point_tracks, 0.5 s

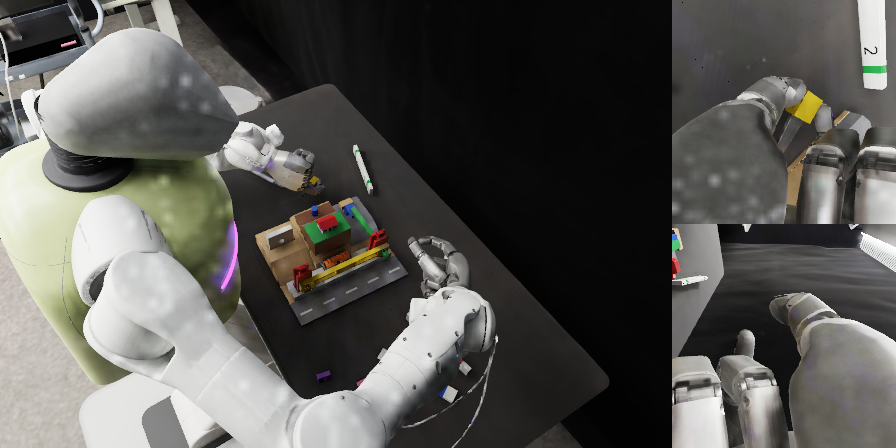R 164 36 973, -63 -53 57, -65 -5 -76, 26, tips -42 -75 199, -38 -108 198, -20 -74 103, 1 -77 96, 20 -84 87. L -56 -120 1306, 59 -6 81, 73 46 -50, 16, tips -43 80 196, -41 105 197, -20 74 102, 0 76 96, 18 82 86. Camera 1023, 0 -60 -80
0: (464.0, 277.2, 0.904)
1: (423.4, 242.3, 0.990)
2: (411.4, 241.7, 0.955)
3: (-0.042, -0.075, 0.199)
4: (-0.038, -0.108, 0.198)
5: (-0.020, -0.074, 0.103)
6: (0.001, -0.077, 0.096)
7: (0.020, -0.084, 0.087)
10: (285.3, 178.8, 1.209)
11: (320.1, 182.2, 1.297)
12: (310.5, 176.6, 1.315)
13: (-0.043, 0.080, 0.196)
14: (-0.041, 0.105, 0.197)
15: (-0.020, 0.074, 0.102)
16: (0.000, 0.076, 0.096)
17: (0.018, 0.082, 0.086)

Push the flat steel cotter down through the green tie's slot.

0: (464.1, 277.2, 0.904)
1: (423.7, 242.3, 0.991)
2: (411.1, 241.7, 0.955)
3: (-0.041, -0.076, 0.199)
10: (304.4, 180.1, 1.166)
11: (344.6, 172.8, 1.232)
12: (339.8, 168.6, 1.243)
